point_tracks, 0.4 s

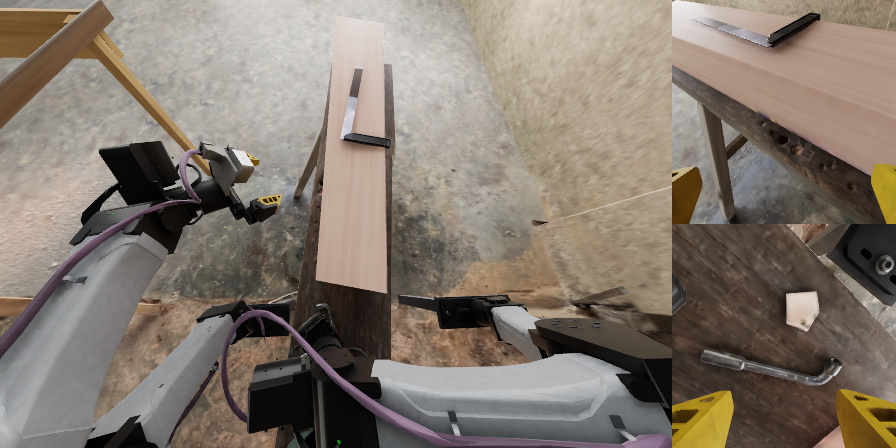R -30 254 409, -16 31 94, -60 -78 15, 57. L -154 -96 410, 72 -41 56, 57 81 -14, 94. Camera 565, 3 -32 -95
0: (329.1, 362.2, 0.296)
1: (333.0, 356.7, 0.403)
2: (312.0, 325.7, 0.415)
10: (203.8, 198.2, 0.342)
11: (279.0, 200.9, 0.402)
12: (252.0, 160.0, 0.418)

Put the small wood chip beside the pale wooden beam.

0: (317.4, 355.8, 0.307)
1: (325.8, 352.0, 0.414)
2: (303.6, 323.8, 0.425)
10: (203.8, 198.3, 0.342)
11: (278.9, 200.9, 0.402)
12: (252.1, 160.2, 0.418)
